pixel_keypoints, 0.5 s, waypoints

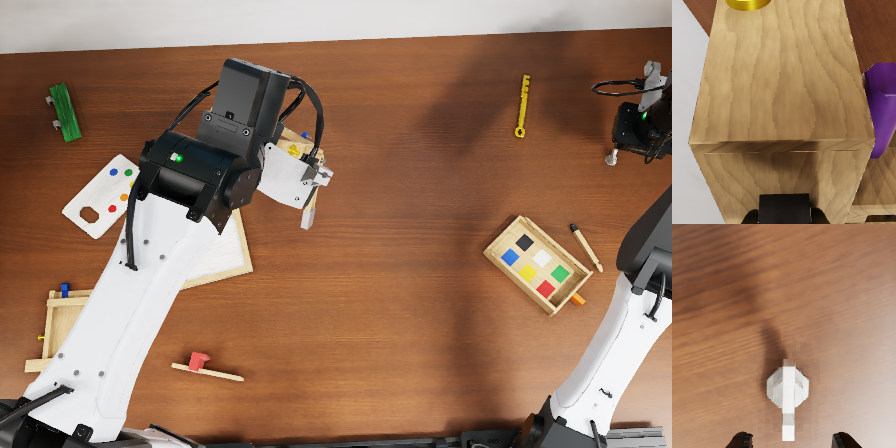R 495 -135 949, 7 15 99, 96 26 -11, 26. L -116 -104 705, -10 -29 95, -45 87 22, 14. Camera 896, 0 -37 -93

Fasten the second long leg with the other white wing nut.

R814362538764393532793404533 L402403500405388498412367502
